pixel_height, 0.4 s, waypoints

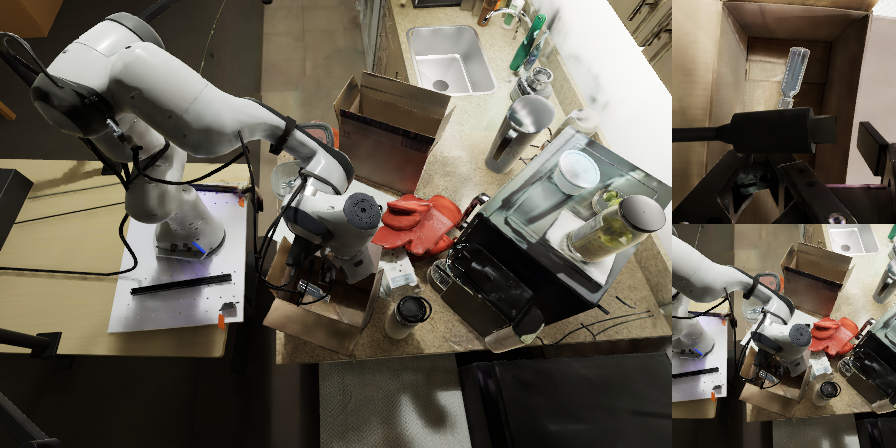R -27 855 314, -22 97 7, 23 -2 97, 53. Camera 1128, 0 89 45, 100 0 0

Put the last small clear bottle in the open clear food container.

R316288120501501511501
